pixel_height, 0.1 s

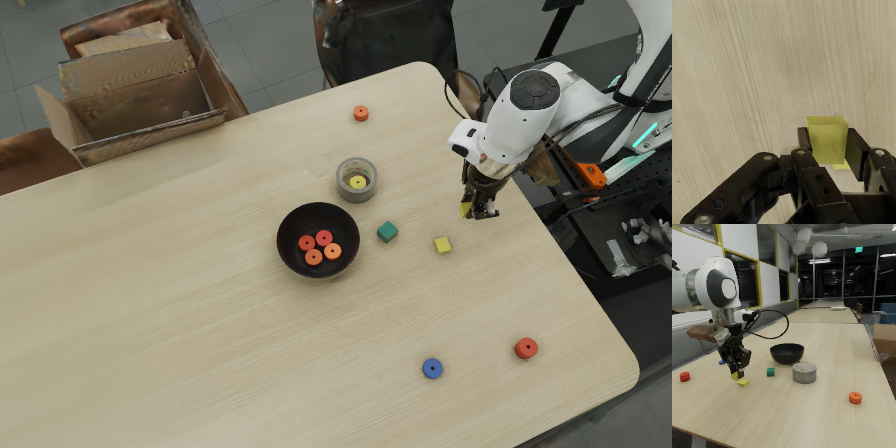R 269 874 486, -3 100 0, 18 0 -98, 28. Camera 958, -1 89 46, 100 1 0

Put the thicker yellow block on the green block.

R449208096500482497472
